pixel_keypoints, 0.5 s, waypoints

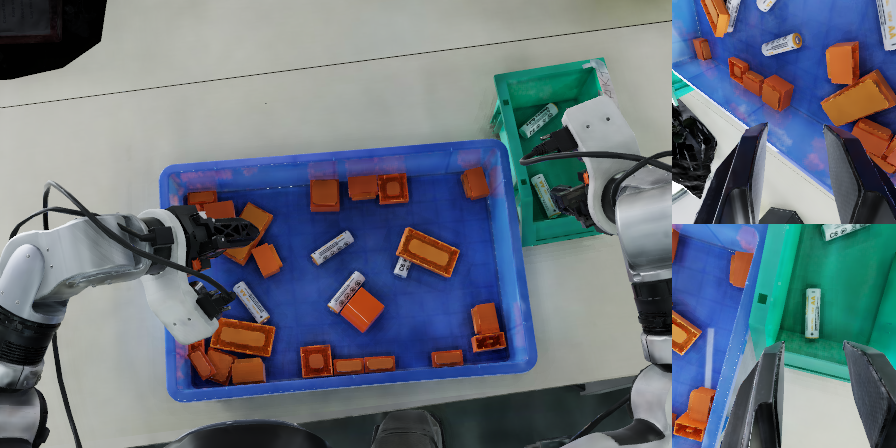R 236 -33 865, -18 -11 98, 92 -37 13, 31. L -97 17 850, 59 -5 81, -76 29 58, 30. Camera 932, 0 -26 -97

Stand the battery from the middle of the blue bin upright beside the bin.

R794449505715453506756428505 L377535508424524515462546528
